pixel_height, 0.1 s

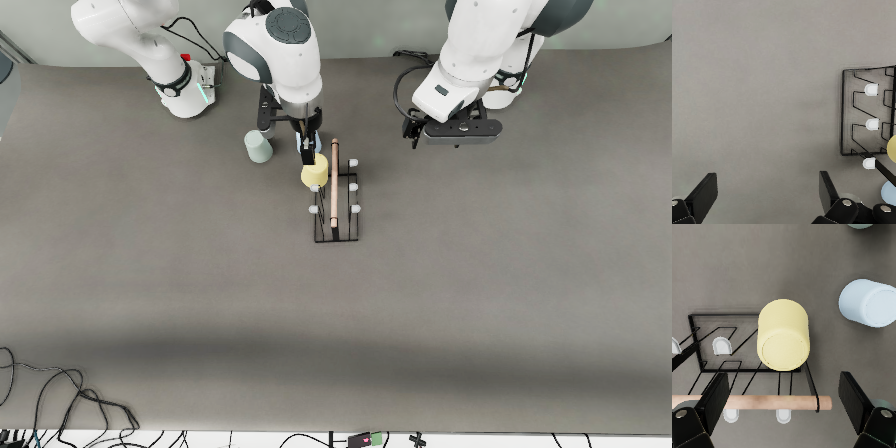R -90 720 465, 0 100 0, 0 0 100, 88. L 185 606 395, 0 100 0, -100 0 1, 85. Camera 936, -4 94 34, 100 4 0

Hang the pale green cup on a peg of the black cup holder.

R298146189497499503500 L435145330500500500499
